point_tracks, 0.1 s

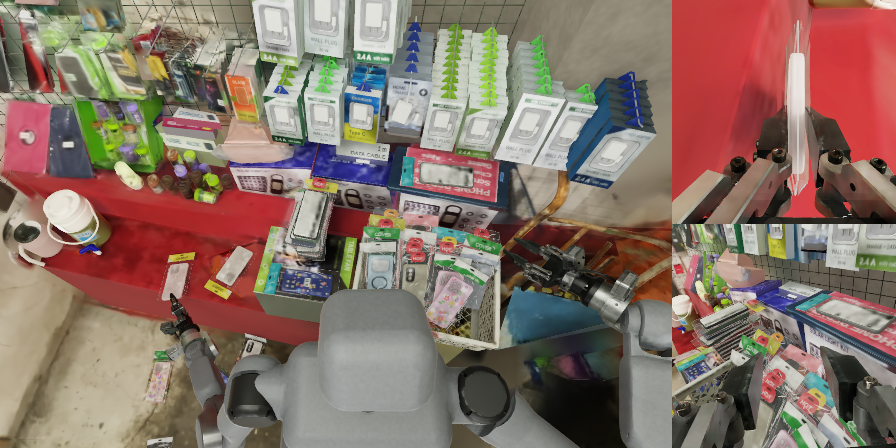R 416 54 959, -66 -47 58, 72 -60 33, 44. L -611 269 1524, -56 -57 60, -13 -66 -74, 13. Camera 1512, -2 -48 -88
0: (563.4, 274.7, 0.888)
1: (505.0, 255.5, 0.948)
2: (520.7, 238.7, 0.969)
10: (183.2, 318.9, 1.452)
11: (170.6, 293.7, 1.512)
12: (174.4, 298.3, 1.537)

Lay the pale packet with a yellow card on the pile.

10: (185.5, 316.7, 1.426)
11: (174.1, 290.9, 1.489)
12: (175.6, 294.0, 1.503)
